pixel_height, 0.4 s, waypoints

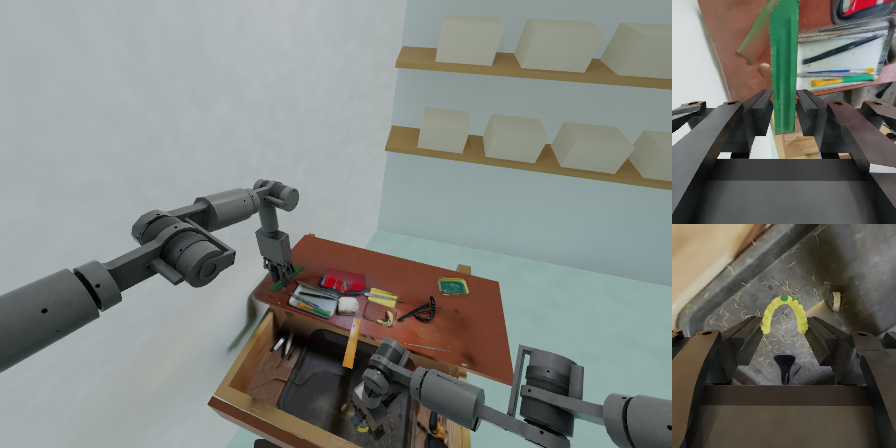R 81 1034 210, 0 100 -1, -57 1 82, 49. L -185 799 551, 1 99 -11, 87 -6 -49, 26. Base. Camera 1081, 0 70 71, 100 1 0

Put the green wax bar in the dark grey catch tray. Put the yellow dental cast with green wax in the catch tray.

R367421046500501499497 L296292332480498498497 B500500500
